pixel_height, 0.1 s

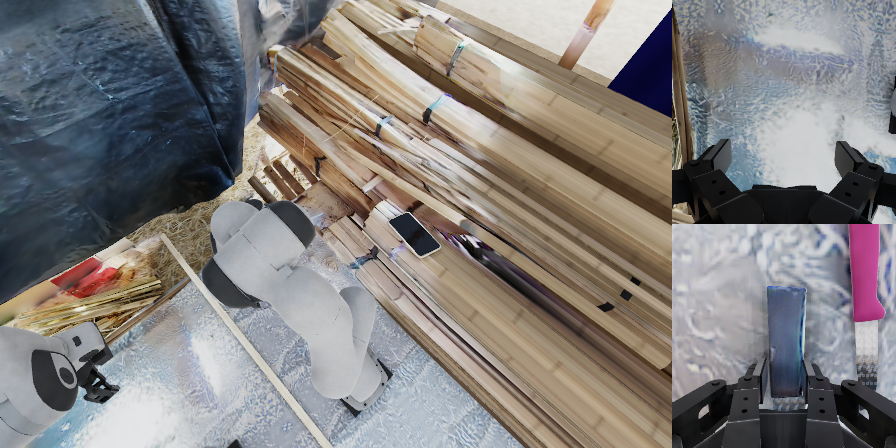R -254 1128 520, -1 100 -3, -71 -3 -70, 28. L -540 841 89, 0 100 1, 67 1 -74, 85. Camera 1156, 0 86 51, 100 0 0

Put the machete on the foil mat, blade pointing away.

R269255023503501499520
